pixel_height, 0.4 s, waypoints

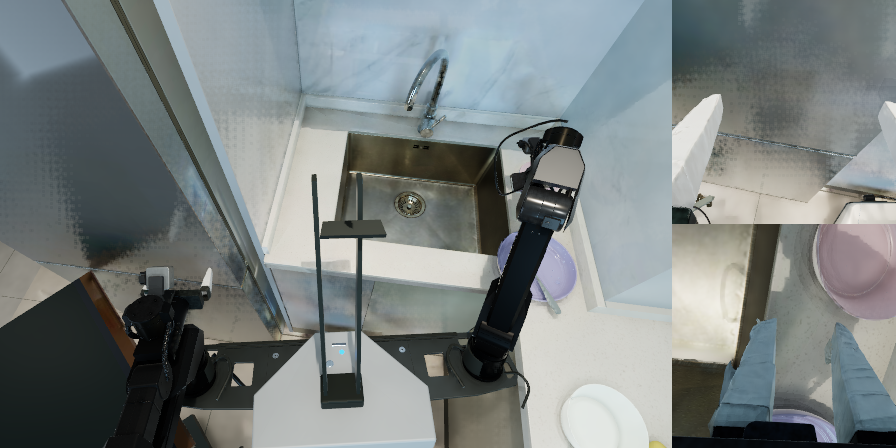R 521 820 578, 19 90 40, 98 -21 2, 34. L -327 764 305, -7 36 93, 100 5 6, 101. Camera 904, 1 87 50, 100 -1 0

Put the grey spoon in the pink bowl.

R541239097504481510501
